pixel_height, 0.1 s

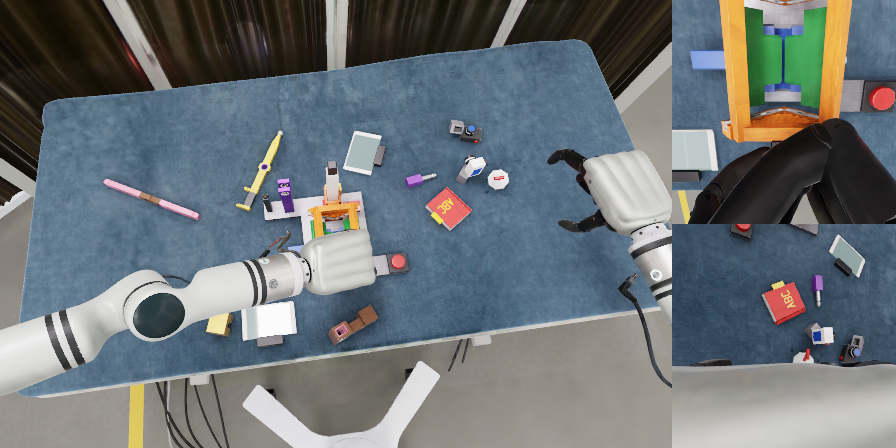R 335 583 273, -51 83 24, -22 -39 89, 85, tips -24 79 127, -34 149 136, -30 86 77, -42 86 60, -61 81 54. L 9 671 176, -1 100 1, 99 0 12, 17, tips 9 95 108, 33 112 139, 31 83 84, 45 84 67, 61 81 58. Camera 760, 0 93 36, 100 0 0

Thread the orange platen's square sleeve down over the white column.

R561193177500500500506t500501500i500499500r500500500 L343271087501500500483t500500500i500500500
